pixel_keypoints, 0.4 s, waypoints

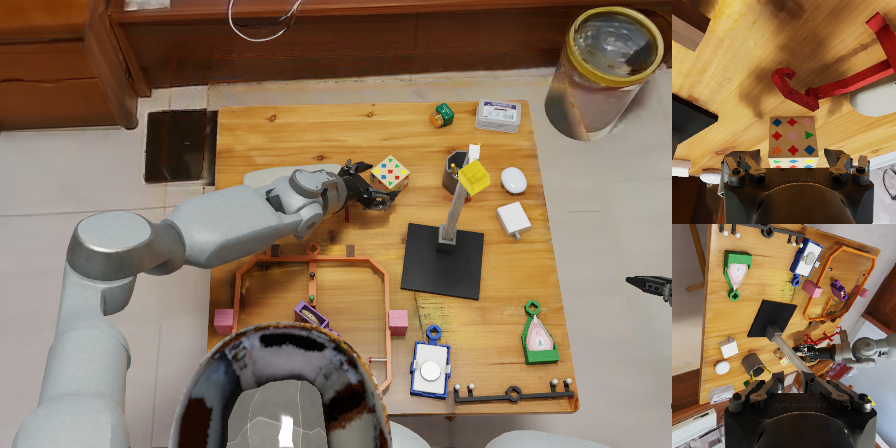R 440 83 1069, -63 -15 76, -77 4 -64, 20. L 96 -88 1459, 57 -19 80, -67 -67 32, 78. Camera 1318, 0 -44 -90

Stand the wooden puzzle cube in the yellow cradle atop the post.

R872613500805583499793587501 L515448502530409502566460501
